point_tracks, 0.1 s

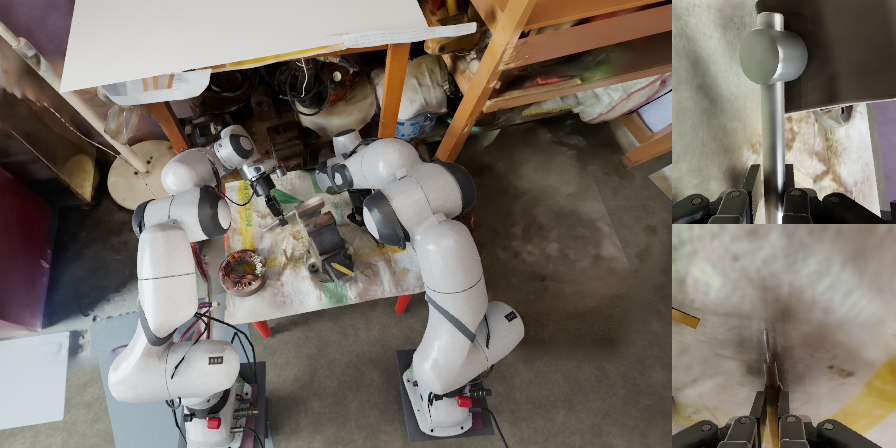R 114 16 1362, 26 80 54, 85 -45 26, 12. L -178 -7 1378, 48 87 13, 5 12 -99, 19. Camera 1212, -1 -50 -87
0: (362.0, 198.9, 1.297)
1: (366.0, 230.9, 1.358)
2: (374.0, 226.5, 1.366)
10: (265.9, 191.1, 1.362)
11: (283.2, 222.8, 1.358)
12: (284.2, 221.4, 1.397)

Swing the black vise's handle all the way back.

0: (361.5, 200.1, 1.301)
1: (364.2, 232.4, 1.362)
2: (374.9, 226.5, 1.373)
10: (263.2, 186.8, 1.355)
11: (280.7, 218.6, 1.353)
12: (281.6, 217.2, 1.392)
